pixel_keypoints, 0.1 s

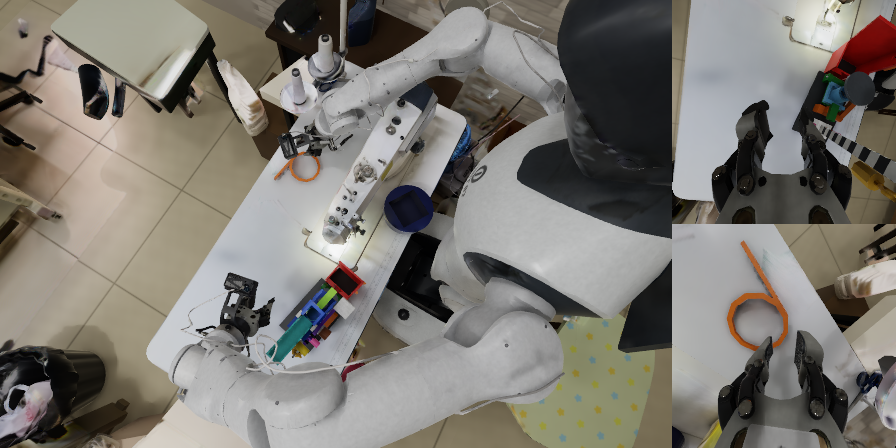R -101 -244 1039, -47 19 86, -34 -94 3, 31. L -191 197 833, 26 -35 90, 95 25 -18, 38. Camera 1017, 0 -24 -97

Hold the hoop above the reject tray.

R485364500472401500465375500 L408692524436639518413638519
